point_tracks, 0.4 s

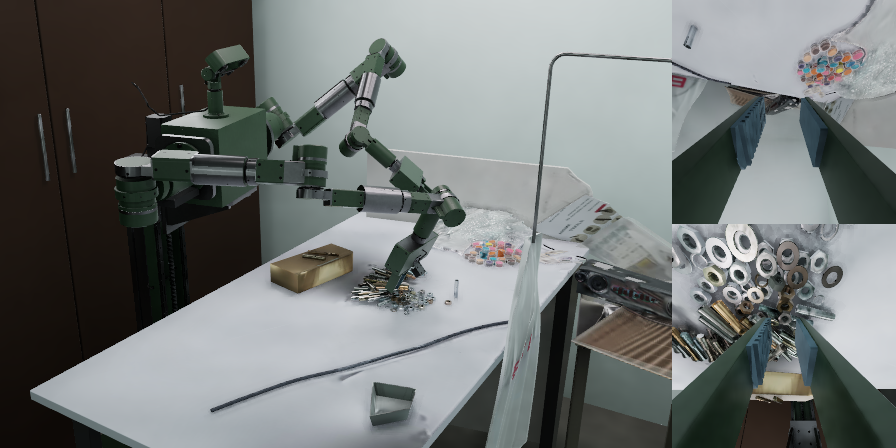R 146 153 1856, -35 77 53, -55 28 -78, 22. L 279 -54 2003, 75 65 9, 18 -33 93, 32. Camera 829, 0 -94 -34
0: (412.9, 248.6, 1.793)
1: (397.6, 281.7, 1.873)
2: (389.4, 287.4, 1.840)
10: (405.4, 175.2, 1.992)
11: (438.7, 201.1, 2.026)
12: (437.8, 207.0, 1.979)

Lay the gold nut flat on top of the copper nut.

0: (413.5, 251.1, 1.794)
1: (398.0, 284.1, 1.873)
2: (390.0, 289.8, 1.840)
10: (405.4, 175.2, 1.992)
11: (438.7, 201.2, 2.027)
12: (437.8, 207.0, 1.979)
